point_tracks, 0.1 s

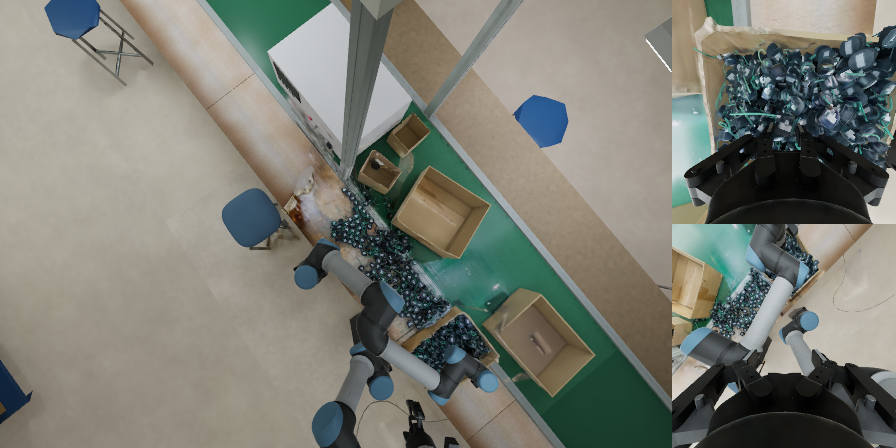R 217 582 800, 0 6 100, -11 99 -6, 85. L 598 625 1295, 8 10 99, -80 60 1, 32. Camera 1510, 0 -5 -100
0: (421.1, 449.6, 0.680)
1: (409.9, 400.1, 0.803)
2: (406.7, 436.4, 0.797)
10: (469.6, 363.3, 1.176)
11: (455.0, 356.1, 1.295)
12: (463.6, 349.7, 1.295)

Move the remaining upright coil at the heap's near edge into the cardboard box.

10: (469.3, 363.0, 1.178)
11: (457.3, 353.9, 1.297)
12: (460.6, 351.5, 1.297)
